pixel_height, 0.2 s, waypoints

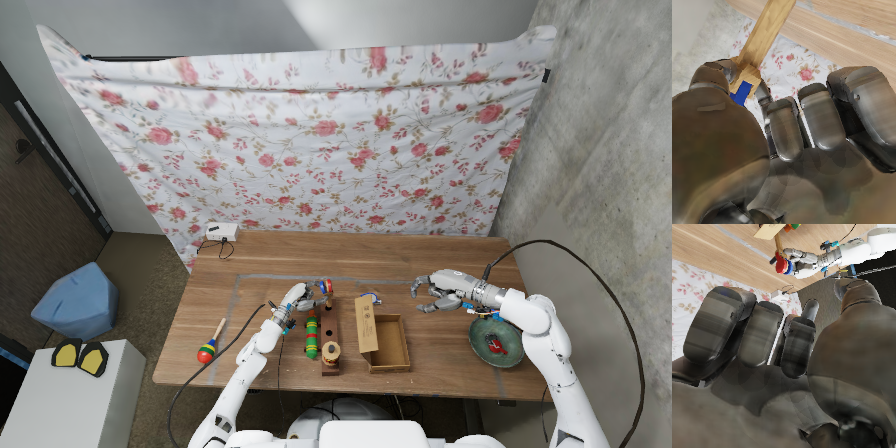R 224 861 489, -57 81 -9, 23 6 -97, 24, tips -57 -145 233, -53 -175 233, -29 -144 135, -8 -146 131, 11 -151 124. L -31 1163 690, 90 41 15, -17 3 99, 19, tips -65 151 222, -66 180 222, -32 151 125, -12 153 123, 9 160 116. Camera 1332, 0 75 67, 100 0 0

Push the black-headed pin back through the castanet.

R417301470500501501501t500500500i500501500m500500500r500500500 L326294159500499500481t500500500i500500500m500500500
